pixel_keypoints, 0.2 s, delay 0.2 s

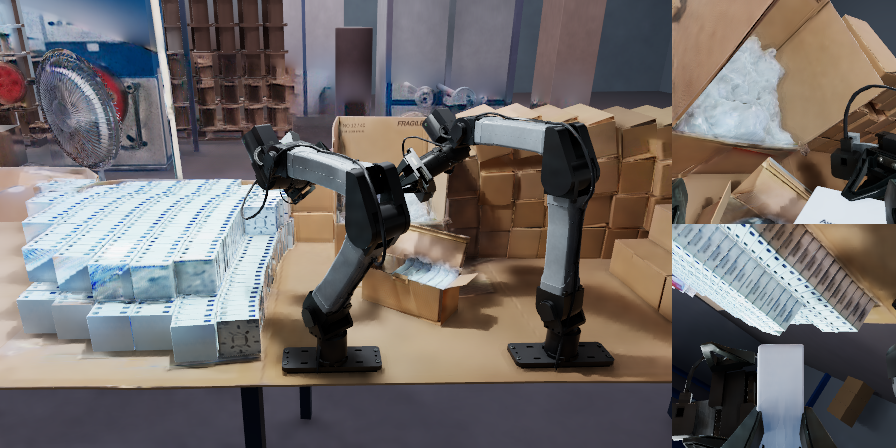R 127 -83 1236, -86 50 5, 42 78 -47, 19. L -29 -117 1223, 58 -11 81, 63 -56 -53, 98. Camera 664, 0 -93 -37

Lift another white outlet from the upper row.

R597397463557447490562457498 L441420519492418528452461513
